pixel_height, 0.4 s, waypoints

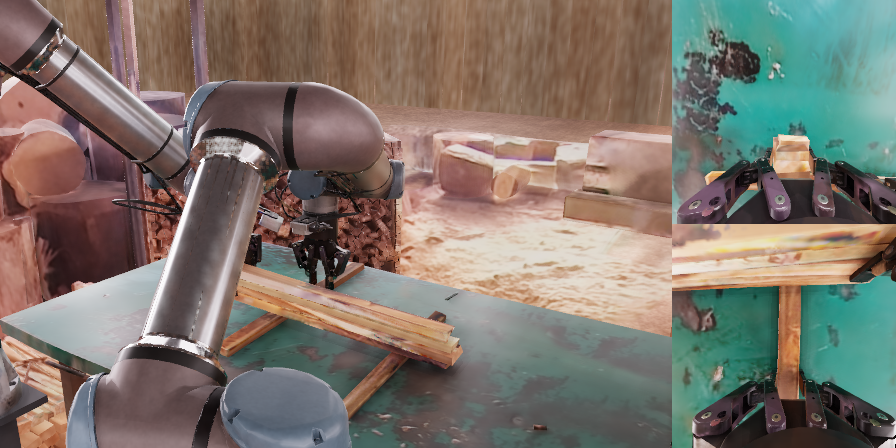R -33 552 1325, 0 100 0, -85 0 52, 37. L -193 514 1223, 9 100 -5, 50 0 87, 55. Camera 570, 0 30 95, 100 0 0

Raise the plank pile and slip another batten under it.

R322283021500497500463 L241287057500500500459
